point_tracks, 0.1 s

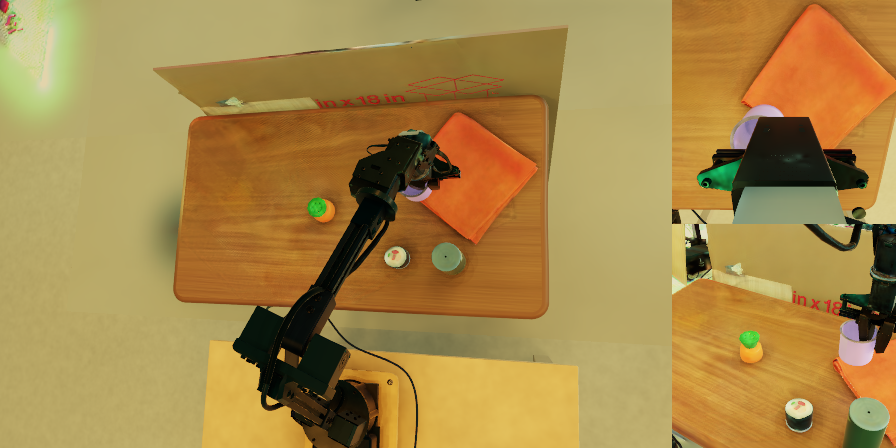R 129 -60 812, 31 14 94, 95 -2 -31, 7. Camera 879, -30 -15 -94
0: (411.4, 160.6, 0.699)
1: (418.1, 181.4, 0.817)
2: (437.3, 180.7, 0.808)

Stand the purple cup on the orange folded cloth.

0: (452.9, 164.5, 0.694)
1: (456.1, 184.6, 0.810)
2: (470.6, 184.7, 0.803)
